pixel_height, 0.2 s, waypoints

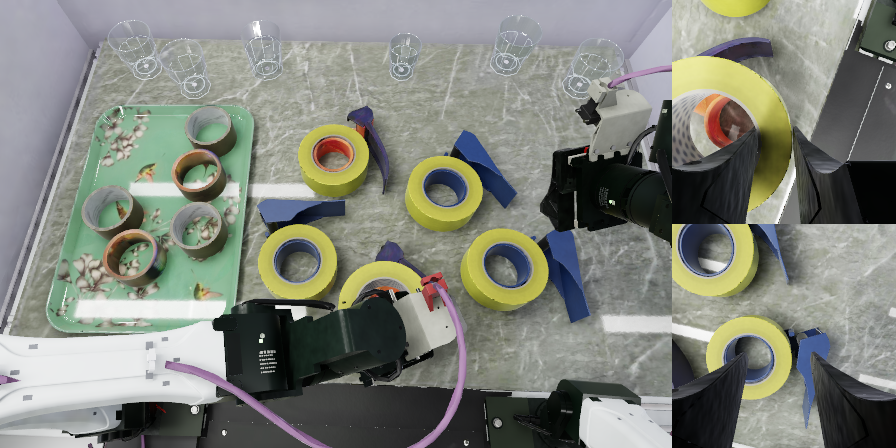R 302 546 273, -15 75 64, 97 0 23, 50. L 78 600 95, 74 63 25, 32 0 -95, 27. Camera 731, -1 92 40, 100 2 0

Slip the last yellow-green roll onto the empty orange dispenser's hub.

R564199185500500500499 L399339110500497502482
